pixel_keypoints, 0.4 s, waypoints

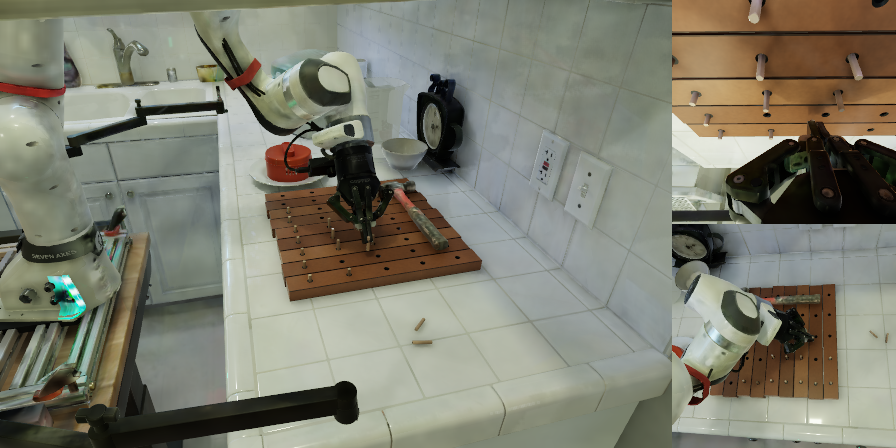R 57 23 816, 15 98 -10, 97 -13 20, 4. Camera 500, 0 -86 -52

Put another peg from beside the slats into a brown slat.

R521425499526520499536518498
